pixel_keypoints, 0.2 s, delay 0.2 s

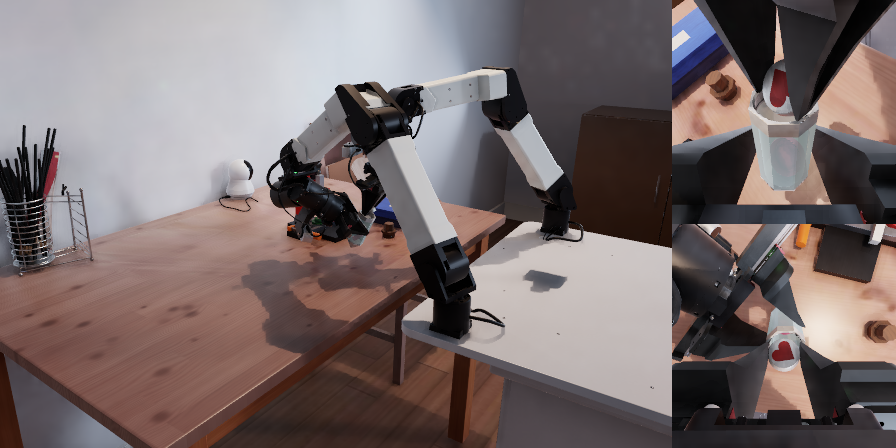R 72 -34 1266, -28 85 45, 46 -29 84, 29. L 59 5 1290, 71 43 55, 25 58 -77, 37. Camera 502, 1 -94 -33

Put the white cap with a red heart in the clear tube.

R548411504529486513533482494 L488467500527508512525499489
